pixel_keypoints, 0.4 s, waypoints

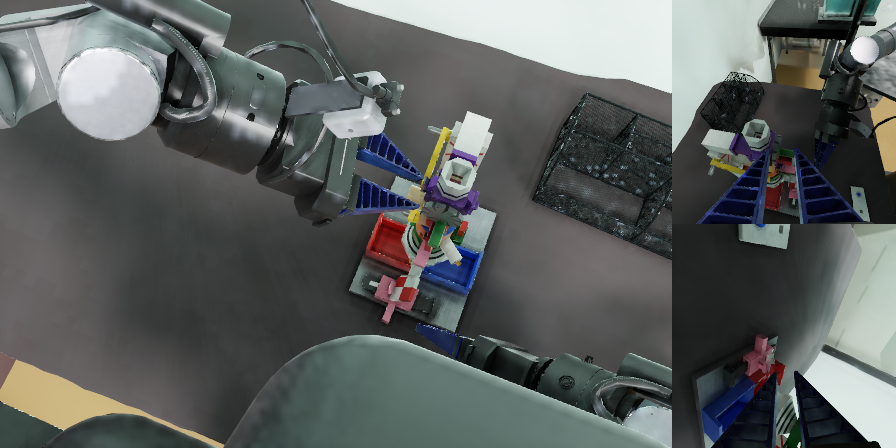R 110 131 803, -73 -21 64, -60 -23 -76, 20. L 70 -32 611, 86 30 41, -18 93 -31, 27. Camera 892, 0 -33 -95

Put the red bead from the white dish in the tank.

R748619385631574356629554336 L416580622504675630517604629
